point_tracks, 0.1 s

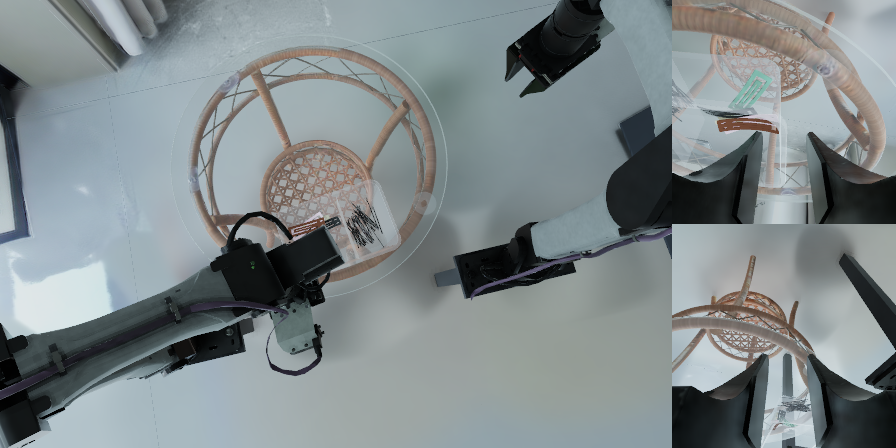R 303 -234 684, 14 9 99, 58 80 -16, 32. L -79 64 717, 12 14 98, -93 36 6, 36. Camera 784, 0 -18 -98
0: (547.0, 43.2, 0.566)
1: (510.6, 69.4, 0.688)
2: (531.3, 92.9, 0.680)
10: (271.0, 256.9, 0.599)
11: (275.1, 266.8, 0.719)
12: (305.2, 255.4, 0.715)

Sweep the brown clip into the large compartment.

0: (547.0, 43.2, 0.566)
1: (510.8, 69.5, 0.688)
2: (531.1, 92.8, 0.680)
10: (256.0, 255.4, 0.550)
11: (261.9, 266.1, 0.670)
12: (294.2, 252.7, 0.667)
